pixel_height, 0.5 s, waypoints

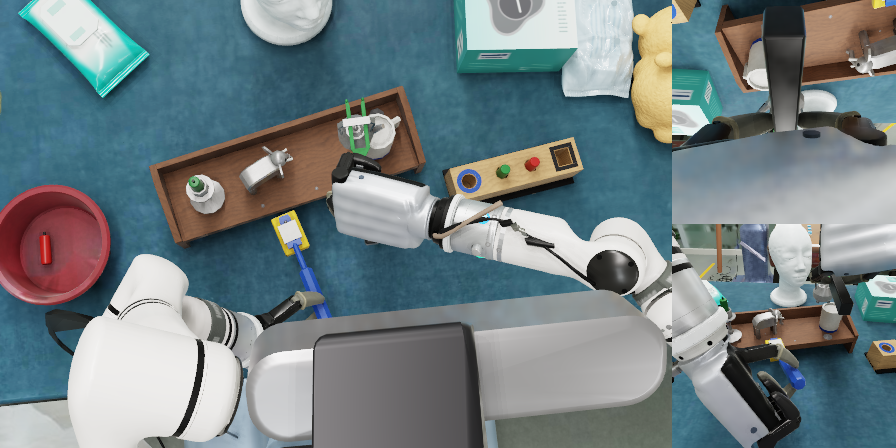R 36 880 192, -5 81 58, -99 1 -10, 17, tips -6 79 129, -6 122 136, -13 89 82, -31 89 77, -50 95 73. L -18 955 46, 71 29 64, 8 87 -49, 17, tips -6 74 128, -5 117 135, 6 83 82, 24 84 76, 43 90 74. Camera 1111, 0 99 15, 100 0 0

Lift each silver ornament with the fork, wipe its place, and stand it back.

R334188215500499500483t500500500i500499500 L270323162499484500483t500499500i500499500r500500500
